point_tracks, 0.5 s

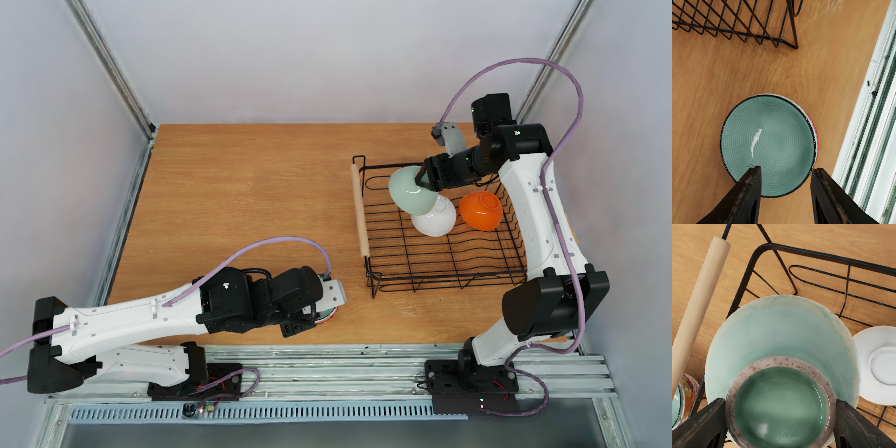R 196 -96 833, -45 12 88, 86 -20 47, 53. L -45 153 779, 42 11 90, 33 91 -27, 28. Camera 941, 1 -51 -86
0: (472.6, 163.7, 0.726)
1: (416.1, 181.0, 0.815)
2: (442.2, 175.8, 0.850)
10: (279.8, 306.3, 0.671)
11: (317.1, 313.4, 0.773)
12: (309.6, 290.2, 0.786)

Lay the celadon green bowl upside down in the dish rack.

0: (429.1, 170.3, 0.792)
1: (397.0, 198.7, 0.895)
2: (419.3, 184.5, 0.915)
10: (302.0, 301.7, 0.679)
11: (319.2, 325.4, 0.779)
12: (310.7, 303.0, 0.798)
